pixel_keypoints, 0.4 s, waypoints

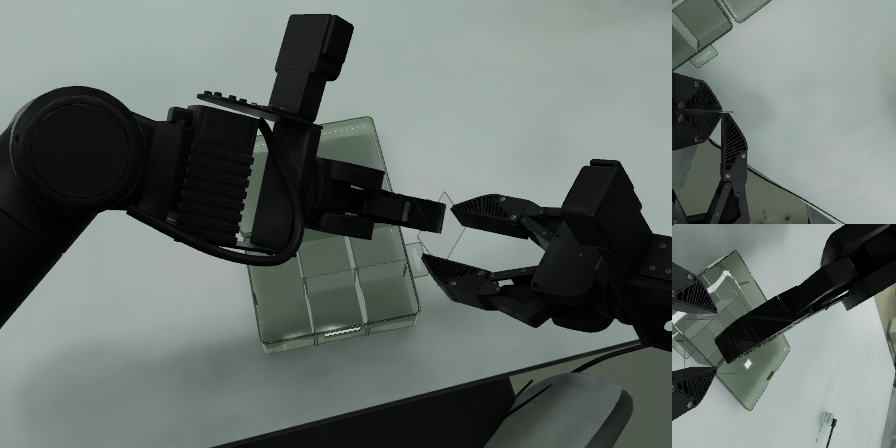R 103 10 747, -70 -17 69, 52 -79 33, 50. L 83 -7 736, 69 11 72, 70 16 -69, 1. Camera 845, 0 -38 -93

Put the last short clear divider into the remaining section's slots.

R765568474615594474657472482 L492464503592497506579490502
